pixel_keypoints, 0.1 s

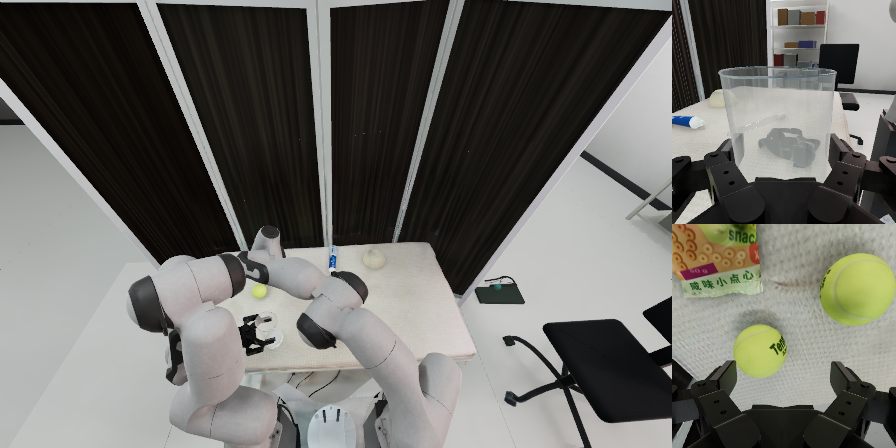R -385 214 1197, -41 56 71, -27 67 -69, 82. L -244 395 949, 94 -13 32, 32 67 -66, 71. Camera 1097, 1 -71 -71

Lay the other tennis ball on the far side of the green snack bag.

R421554472426559481413589473 L402670500436667515435647487
